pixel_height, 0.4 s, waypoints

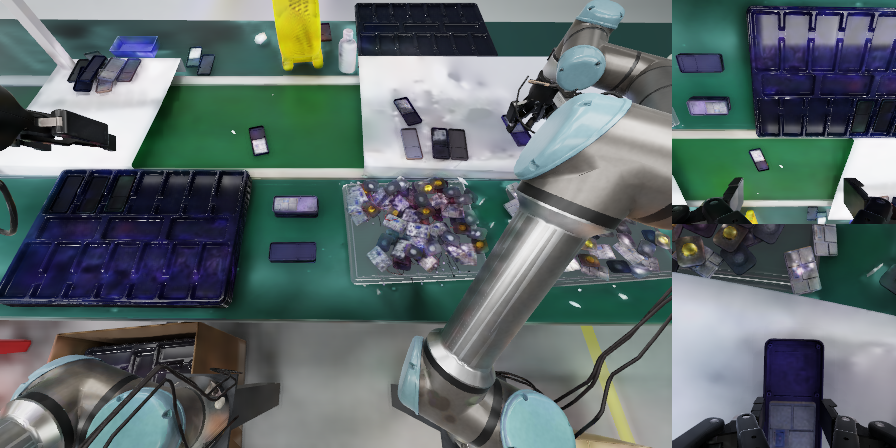R 548 645 658, 0 100 0, -99 0 -15, 52. L -367 326 299, -1 87 49, -100 0 -1, 88. Camera 762, 0 89 46, 100 0 0

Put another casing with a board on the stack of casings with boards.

R474135138500462500460
